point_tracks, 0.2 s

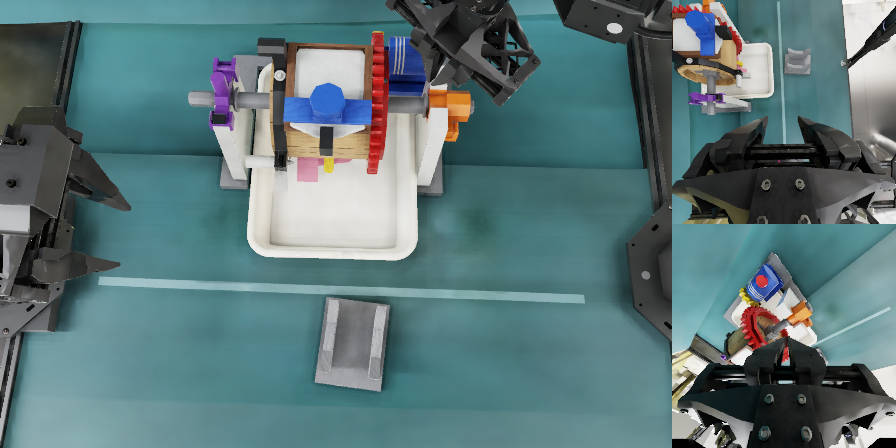R 110 -162 635, -13 22 97, 73 68 -6, 0. L -209 9 556, 59 26 76, -7 96 -28, 51. Camera 785, -1 -30 -95
0: (478.2, 9.2, 0.519)
1: (431.2, 66.9, 0.635)
2: (444.9, 79.4, 0.634)
10: (-20.2, 195.2, 0.465)
11: (107.3, 270.3, 0.546)
12: (120.2, 198.1, 0.566)

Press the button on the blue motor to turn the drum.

0: (467.8, -19.6, 0.536)
1: (430.6, 43.0, 0.654)
2: (440.6, 57.2, 0.651)
10: (-17.4, 196.4, 0.466)
11: (109.4, 271.0, 0.548)
12: (122.0, 198.6, 0.567)
